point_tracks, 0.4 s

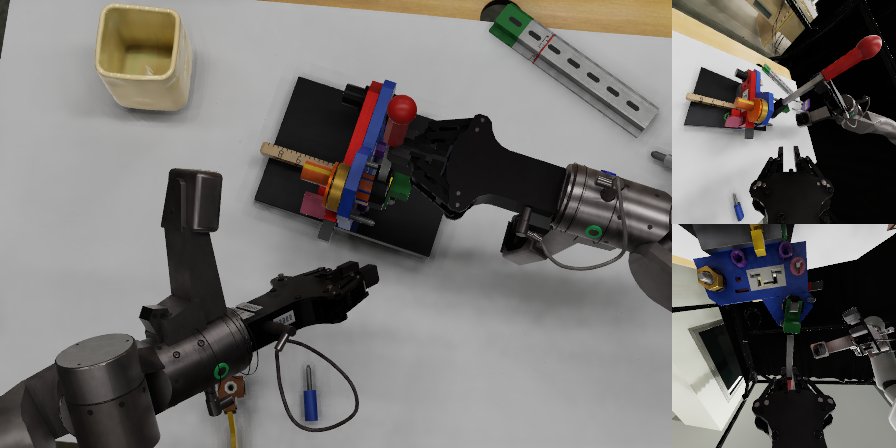R 56 -66 884, -95 -31 3, -30 89 -34, 10. L 19 46 936, 75 -33 57, 63 9 -77, 18. Camera 1087, 0 -20 -98
0: (537.5, 189.5, 0.880)
1: (406.7, 131.3, 0.889)
2: (397.1, 161.6, 0.879)
10: (250.5, 326.5, 0.868)
11: (371.2, 277.7, 0.921)
12: (344.0, 272.2, 0.951)

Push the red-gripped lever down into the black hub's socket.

0: (536.5, 194.5, 0.886)
1: (404.9, 142.2, 0.896)
2: (398.4, 162.2, 0.889)
10: (250.5, 326.6, 0.868)
11: (371.7, 277.8, 0.921)
12: (343.6, 272.1, 0.951)
